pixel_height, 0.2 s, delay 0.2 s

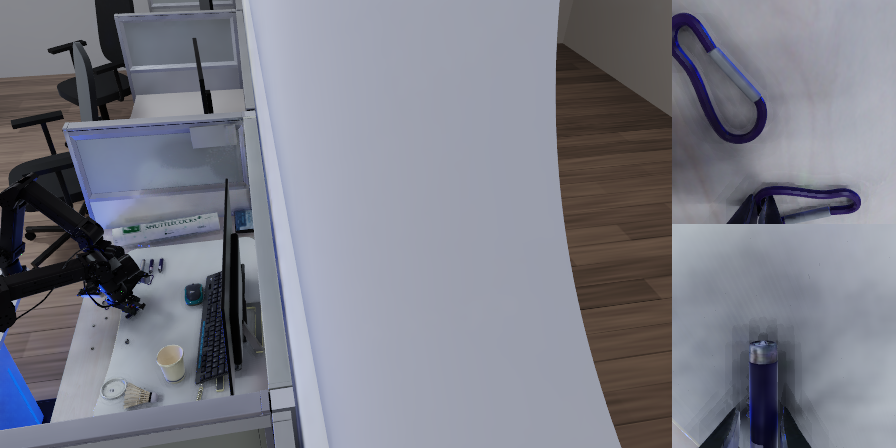R -632 1237 1190, 11 97 22, 88 0 -47, 21. L -769 1293 1342, -2 100 0, -100 -2 -3, 6. Camera 1305, 0 60 80, 100 0 0

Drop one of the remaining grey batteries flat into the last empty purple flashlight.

R122308098497505504501 L107284045500515498494
